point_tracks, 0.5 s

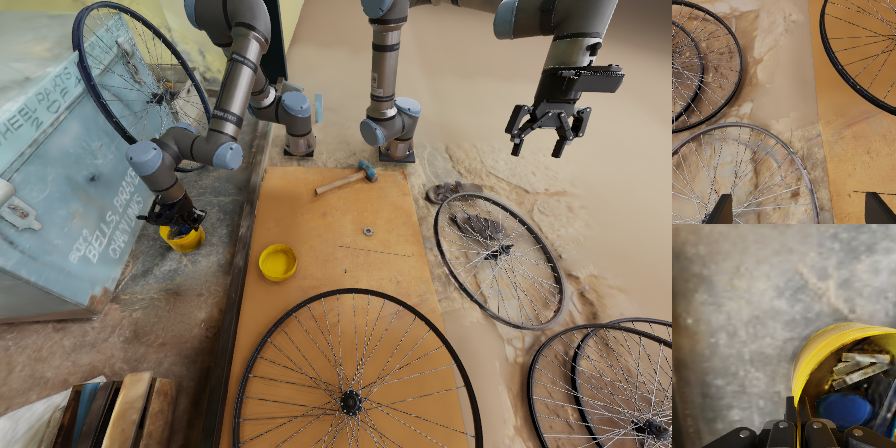R -473 12 895, -3 58 82, -100 -6 1, 4. L 442 -148 593, -3 90 44, -100 -5 2, 88. Camera 831, 3 -58 -81
0: (178.7, 204.8, 0.797)
1: (198.6, 227.8, 0.895)
2: (191.3, 227.4, 0.895)
10: (556.3, 97.5, 0.540)
11: (510.4, 156.2, 0.594)
12: (559.3, 158.2, 0.592)

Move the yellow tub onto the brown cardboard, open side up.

0: (169.5, 192.0, 0.750)
1: (190.7, 217.9, 0.847)
2: (184.4, 217.5, 0.848)
10: (556.3, 97.5, 0.540)
11: (510.4, 156.2, 0.594)
12: (559.4, 158.2, 0.592)
